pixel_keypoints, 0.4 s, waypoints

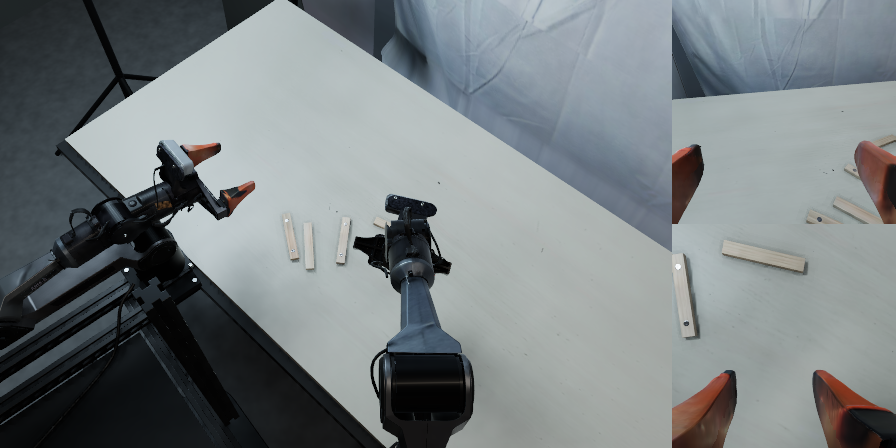R 115 66 1053, 6 20 98, 96 27 -11, 47. L -193 -103 1079, 77 -44 47, 63 68 -39, 100. Camera 1074, 0 -51 -86

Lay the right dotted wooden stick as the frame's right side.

R502496618488522601519526605
